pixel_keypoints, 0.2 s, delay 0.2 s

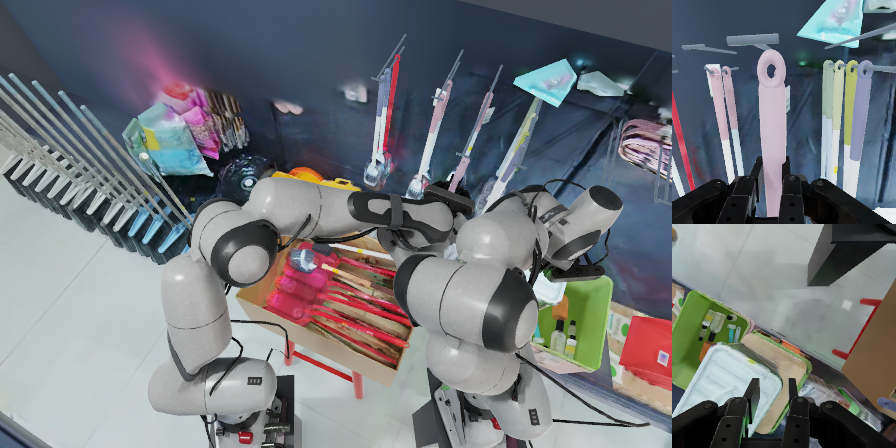R 565 135 1128, 3 54 84, -100 5 0, 30. L 327 -118 1119, 43 -70 57, 90 39 -20, 20. Camera 1988, -2 -51 -86

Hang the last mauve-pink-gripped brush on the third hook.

R721541500 L603479509619438513613434510
